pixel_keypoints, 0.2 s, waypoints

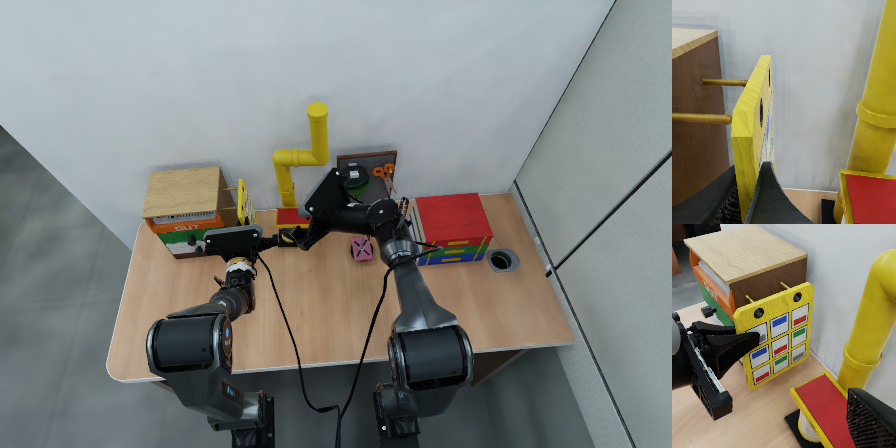R -78 -21 814, -76 -7 65, 49 -72 49, 99. L -219 -3 919, -10 -70 71, 99 -14 0, 8. Camera 916, -2 -55 -83

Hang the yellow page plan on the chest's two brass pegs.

R505489500446514501476454499 L406551505414493503406494502
